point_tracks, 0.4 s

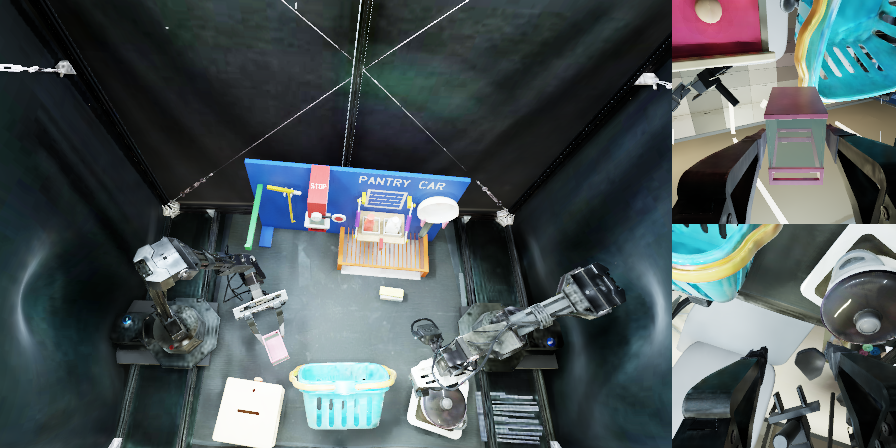R 220 407 959, -23 67 70, 93 -7 37, 44. L -171 306 1057, 39 88 -27, 91 -33 23, 44. Camera 1244, 5 -44 -89
0: (447.5, 370.6, 0.874)
1: (415.1, 393.7, 0.947)
2: (437.1, 387.8, 0.971)
10: (257.5, 296.3, 1.089)
11: (283.7, 333.0, 1.064)
12: (261.0, 342.6, 1.049)

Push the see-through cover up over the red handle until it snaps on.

0: (434.7, 358.3, 0.880)
1: (403.5, 389.4, 0.936)
2: (423.4, 381.0, 0.969)
10: (256.0, 284.6, 1.107)
11: (282.9, 317.7, 1.085)
12: (276.8, 322.0, 1.079)
